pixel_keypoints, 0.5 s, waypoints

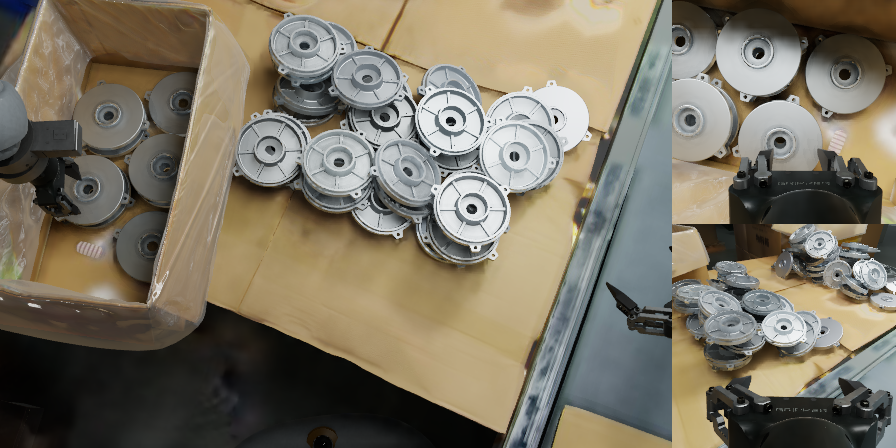R 412 56 996, -40 -54 74, 88 -46 13, 102. L -395 -45 1117, 4 25 97, 7 97 -25, 53. Camera 1140, 0 -28 -96

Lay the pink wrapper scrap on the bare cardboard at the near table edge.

L203471487254524491226466488
